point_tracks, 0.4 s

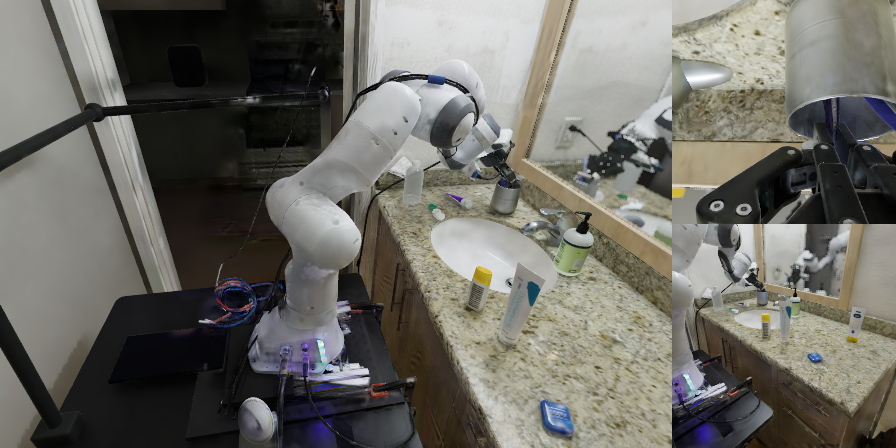R 604 -142 1211, 70 62 36, -1 -50 87, 11. Camera 625, 0 -86 -52
0: (494.1, 158.3, 1.167)
1: (514.8, 184.2, 1.198)
2: (510.8, 180.7, 1.224)

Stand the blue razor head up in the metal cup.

0: (493.2, 159.1, 1.166)
1: (513.0, 184.4, 1.202)
2: (510.5, 181.9, 1.219)
